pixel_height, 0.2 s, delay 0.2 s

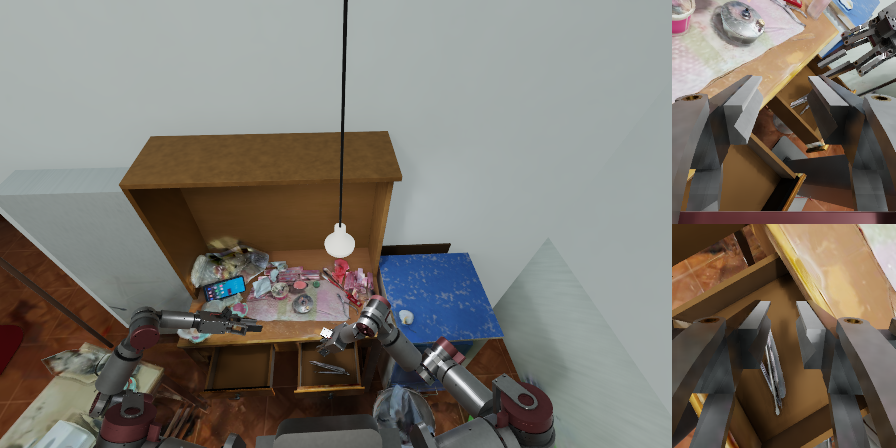R -46 1156 461, -40 89 21, 46 0 89, 20. L -276 1040 484, 75 62 23, 58 -46 -67, 35. Camera 1200, 0 73 68, 100 -1 0

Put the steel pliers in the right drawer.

R322342053501502500501 L256325160500500500501
